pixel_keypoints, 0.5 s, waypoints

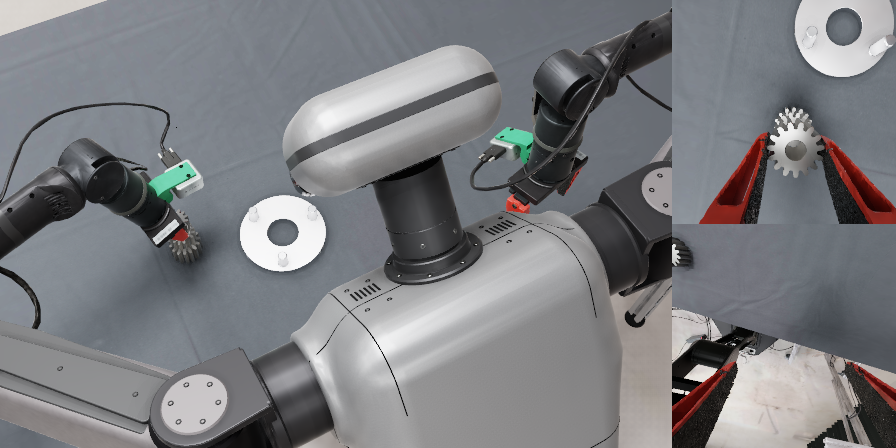R 287 -23 1167, 3 60 80, 74 -56 38, 98. L -245 1 1254, 27 28 92, 60 70 -39, 42. Camera 1188, 0 -48 -88

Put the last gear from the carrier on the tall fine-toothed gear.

L303472509346514515338500502
